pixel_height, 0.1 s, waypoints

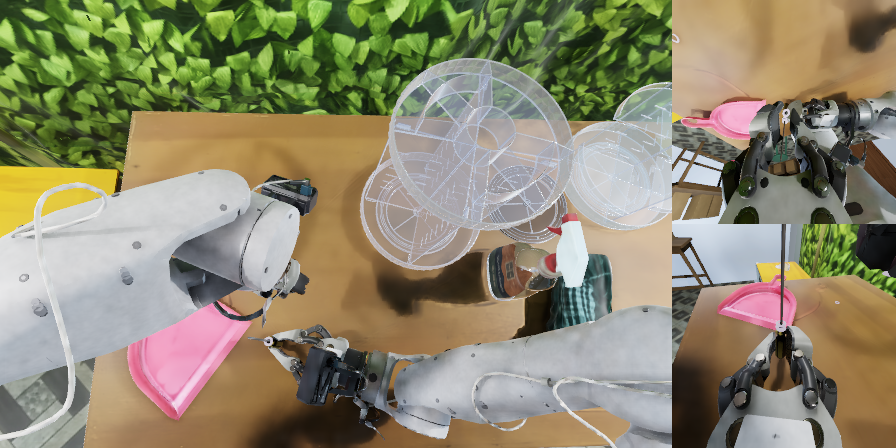R -50 660 -2, -94 16 29, 29 -6 96, 14. L -37 571 82, 12 99 -3, 93 -12 -34, 8. Camera 720, 7 96 29, 100 -7 0

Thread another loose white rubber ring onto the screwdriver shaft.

R276343060500499500486 L265293189499504495499
